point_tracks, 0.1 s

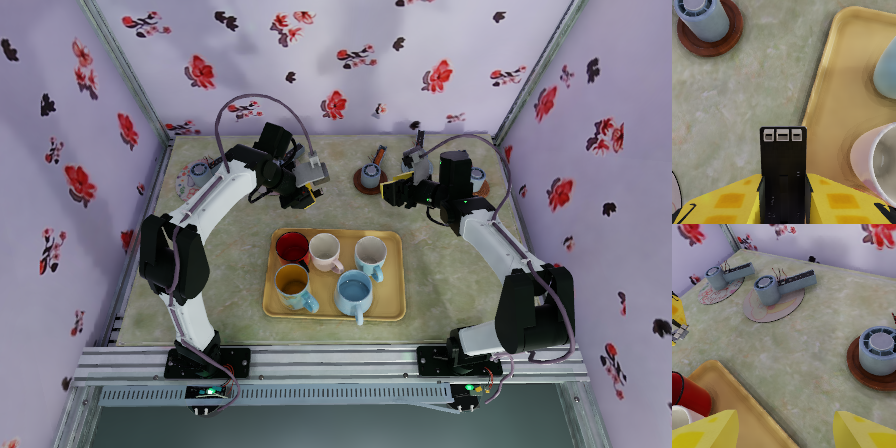R 135 -99 915, -70 -27 66, 71 -40 59, 47. L -67 -72 940, 55 25 80, 26 85 -45, 19. Camera 960, 1 -51 -86
0: (433.2, 194.5, 0.836)
1: (382.1, 188.6, 0.895)
2: (399.0, 179.5, 0.934)
10: (277.9, 179.3, 0.844)
11: (311.5, 202.1, 0.931)
12: (307.9, 189.3, 0.949)

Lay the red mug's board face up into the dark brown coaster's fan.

0: (432.0, 189.5, 0.834)
1: (378.3, 181.0, 0.870)
2: (391.8, 171.5, 0.916)
10: (280.4, 169.3, 0.845)
11: (319.4, 181.0, 0.928)
12: (316.2, 175.3, 0.937)
